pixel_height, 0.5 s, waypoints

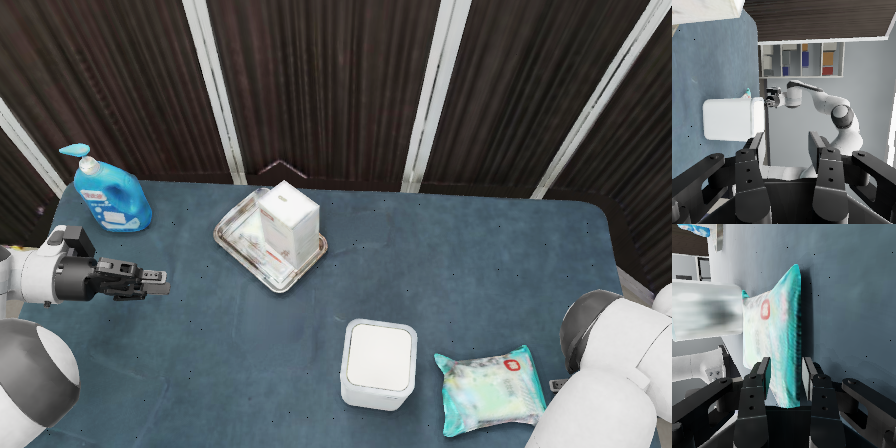R 480 1083 228, -88 47 0, 47 88 0, 30. L -300 822 347, 99 14 0, 14 -99 0, 40. Camera 1129, 1 87 49, 100 -1 0

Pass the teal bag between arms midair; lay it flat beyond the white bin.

R571382072499500499510 L158283306500500500501
